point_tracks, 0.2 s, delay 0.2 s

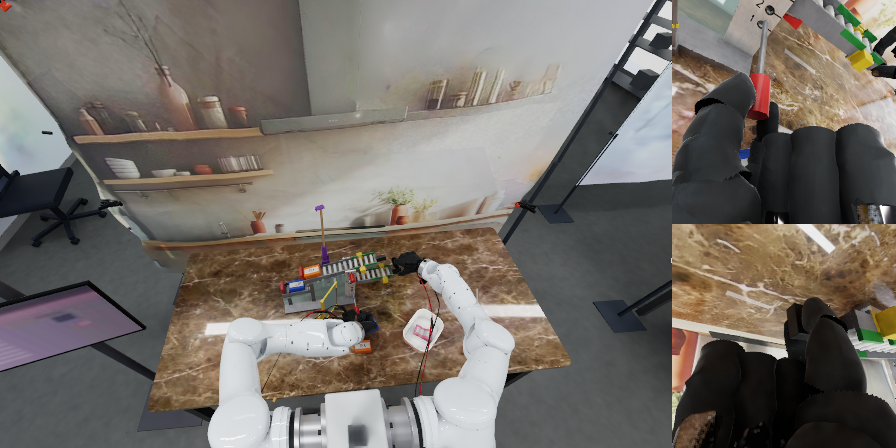R 267 206 1311, -63 58 52, 15 74 -65, 10, tips 17 -133 202, 20 -152 185, -24 -127 100, -12 -129 91, 9 -120 82. L 87 361 1222, -30 -31 90, 92 15 36, 16, tips -18 129 201, -10 148 190, -28 125 101, -16 122 93, 2 118 86. Camera 1237, -2 -66 -75
0: (418.2, 256.7, 1.249)
1: (396.0, 268.1, 1.321)
2: (398.0, 273.9, 1.301)
3: (0.017, -0.133, 0.202)
4: (0.020, -0.152, 0.185)
5: (-0.024, -0.127, 0.100)
6: (-0.012, -0.129, 0.091)
7: (0.009, -0.120, 0.082)
10: (369.0, 331.2, 1.113)
11: (361.3, 312.7, 1.228)
12: (353.3, 312.3, 1.215)
13: (-0.018, 0.129, 0.201)
14: (-0.010, 0.148, 0.190)
15: (-0.028, 0.125, 0.101)
16: (-0.016, 0.122, 0.093)
17: (0.002, 0.118, 0.086)

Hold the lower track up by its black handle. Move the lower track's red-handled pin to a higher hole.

0: (418.2, 256.5, 1.248)
1: (396.3, 268.9, 1.317)
2: (397.6, 272.7, 1.304)
3: (0.017, -0.134, 0.202)
4: (0.020, -0.152, 0.184)
10: (368.7, 330.4, 1.114)
11: (359.1, 312.0, 1.226)
12: (354.7, 311.8, 1.218)
13: (-0.018, 0.130, 0.201)
